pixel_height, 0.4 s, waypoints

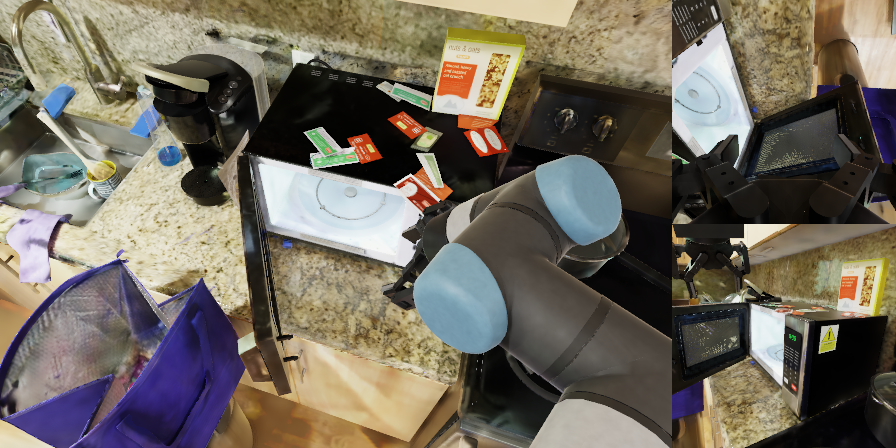R 89 526 323, -41 86 31, -38 14 -91, 85. Camera 871, 0 80 60, 100 0 0

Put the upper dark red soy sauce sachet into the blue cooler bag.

R439203340502555528477
